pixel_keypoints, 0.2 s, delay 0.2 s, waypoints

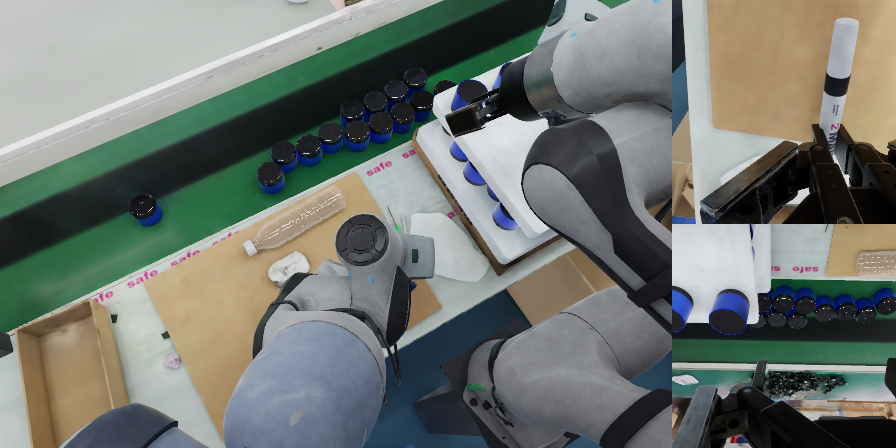R 201 -166 685, -24 -5 97, -86 47 -19, 88. L 105 90 929, 21 21 96, -66 -69 29, 13. Camera 970, 0 -40 -92

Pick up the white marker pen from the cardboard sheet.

L558543472552554474561560481
